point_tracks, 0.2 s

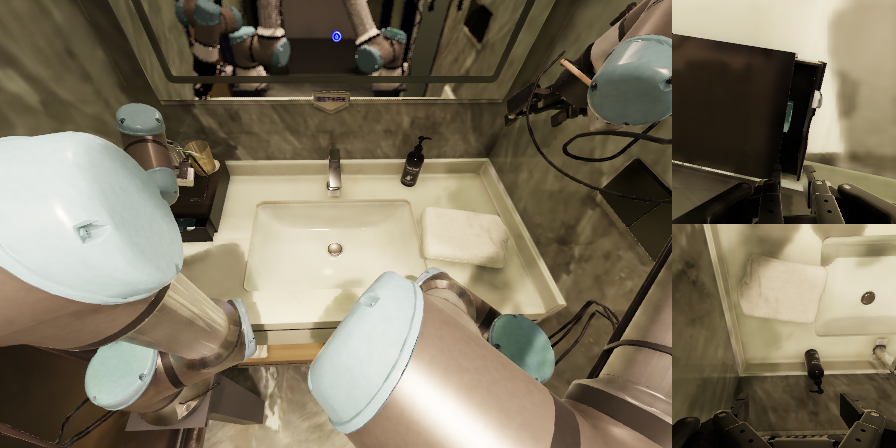R 379 -200 567, -2 14 99, -100 0 -2, 88. L -480 -35 778, -37 52 77, 19 85 -48, 24. Camera 751, 2 -60 -80
0: (582.3, 84.3, 0.448)
1: (556.1, 122.4, 0.568)
2: (502.2, 121.7, 0.566)
10: (152.8, 182.8, 0.686)
11: (157.1, 217.8, 0.767)
12: (158.9, 204.1, 0.789)

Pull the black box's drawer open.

10: (153.0, 191.9, 0.705)
11: (153.4, 226.5, 0.779)
12: (158.4, 213.7, 0.805)
